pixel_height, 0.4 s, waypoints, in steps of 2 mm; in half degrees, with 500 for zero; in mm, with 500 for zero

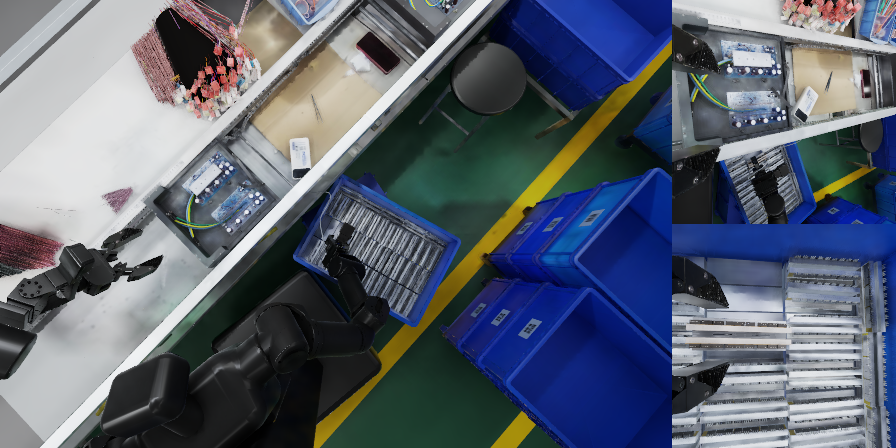R 11 1507 59, 9 96 28, 87 6 -48, 28. L -443 814 23, 47 77 44, 64 4 -76, 41. Camera 1828, 0 100 9, 100 0 0

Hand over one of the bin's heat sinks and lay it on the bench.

R335244203491483539472 L151245507500500500501
